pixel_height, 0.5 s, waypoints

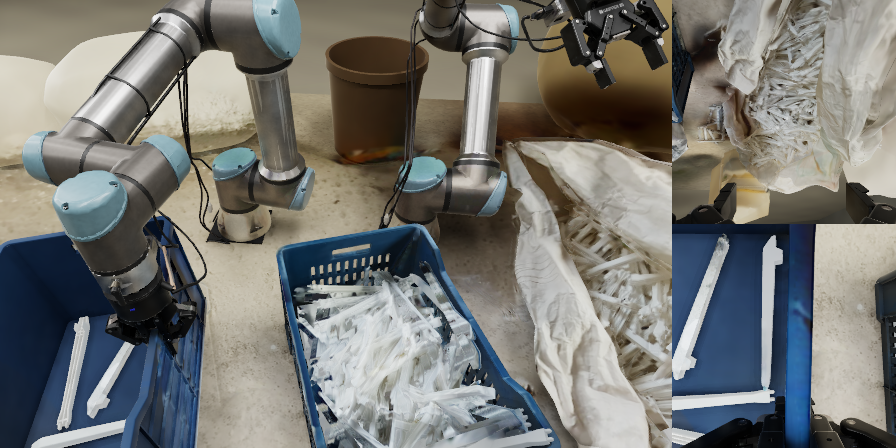R -273 620 401, 4 100 1, 98 -4 18, 15. L 429 261 611, 37 64 -67, 92 -15 37, 88. Camera 850, 0 66 75, 100 0 0

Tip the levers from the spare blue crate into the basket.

R194264390505504466485 L635077588500500500500
